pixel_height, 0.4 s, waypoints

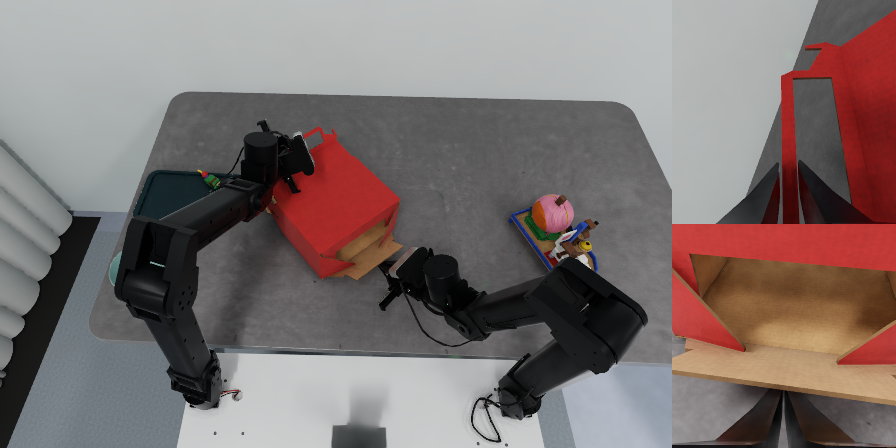R 94 823 404, -65 43 62, 69 0 72, 0. L -106 693 648, 27 37 89, 34 82 -45, 9. Camera 872, -1 85 53, 100 1 0

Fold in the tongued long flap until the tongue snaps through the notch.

R372243074504504502500 L293145177499501499491
